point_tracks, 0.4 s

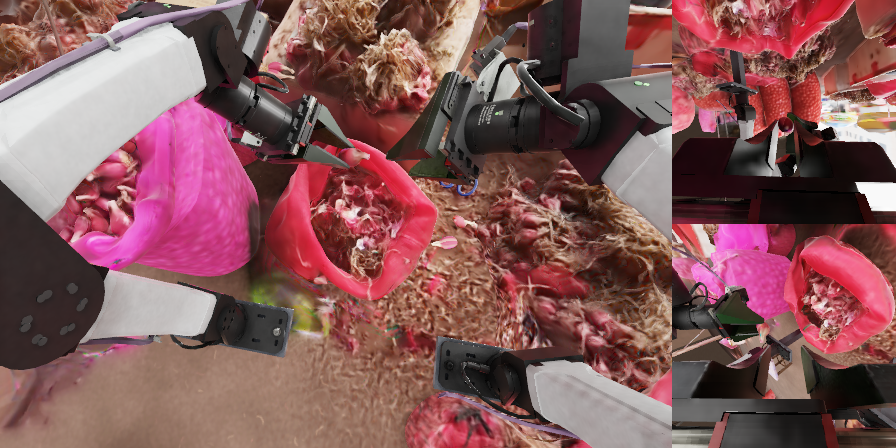R 99 -90 423, -60 -15 79, 72 34 61, 48. L 7 -101 449, 70 32 65, 32 -94 12, 24. Camera 871, -8 -27 -96
0: (495.0, 156.8, 0.329)
1: (392.9, 147.3, 0.403)
2: (420.9, 170.0, 0.444)
10: (273.3, 110.0, 0.371)
11: (345.6, 141.8, 0.451)
12: (336.1, 169.3, 0.446)

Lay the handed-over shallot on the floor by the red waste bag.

0: (465.2, 157.7, 0.335)
1: (366.8, 142.8, 0.399)
2: (394.3, 165.4, 0.445)
10: (283.9, 116.2, 0.389)
11: (360.1, 146.4, 0.450)
12: (352.4, 167.7, 0.448)
